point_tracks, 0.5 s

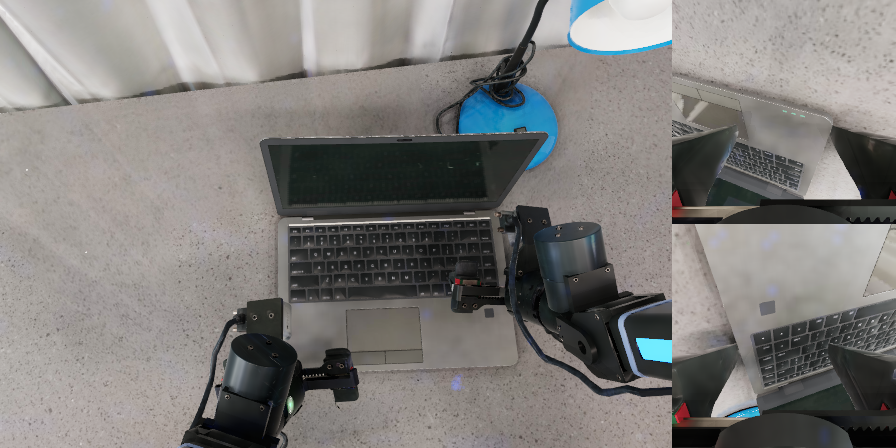R 190 74 735, -31 -9 94, -94 -7 -32, 84. L -36 169 706, 29 -16 95, -94 15 31, 84. Camera 752, 0 -29 -96
0: (544.0, 301.5, 0.622)
1: (516.6, 282.5, 0.752)
2: (447.6, 279.0, 0.719)
10: (268.8, 404.0, 0.593)
11: (269.6, 363.0, 0.722)
12: (346.5, 356.6, 0.690)

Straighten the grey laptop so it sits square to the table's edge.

0: (523.4, 286.5, 0.619)
1: (489.0, 268.8, 0.749)
2: (422.4, 271.5, 0.706)
10: (282.4, 403.9, 0.587)
11: (295.7, 363.4, 0.717)
12: (370.4, 359.1, 0.671)
